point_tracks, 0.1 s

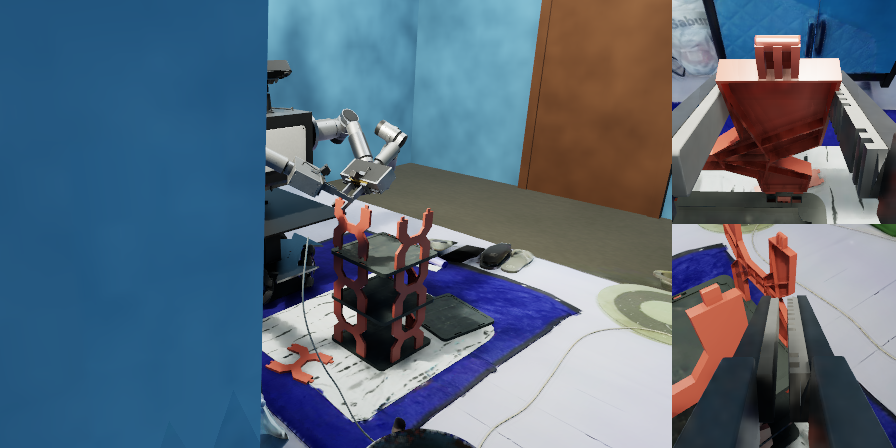R 34 -69 1340, 87 43 24, 8 34 -94, 4. L 12 -57 1485, -64 68 -35, -66 -26 70, 36. Camera 938, 0 -94 -34
0: (309.3, 178.4, 1.312)
1: (348.2, 197.2, 1.352)
2: (349.1, 199.8, 1.329)
10: (364.8, 178.8, 1.527)
11: (333.8, 202.9, 1.504)
12: (346.2, 207.2, 1.465)

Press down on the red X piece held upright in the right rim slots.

0: (309.3, 178.4, 1.312)
1: (348.1, 197.2, 1.352)
2: (349.1, 199.8, 1.329)
10: (365.0, 179.8, 1.527)
11: (337.7, 205.1, 1.493)
12: (342.2, 206.7, 1.478)
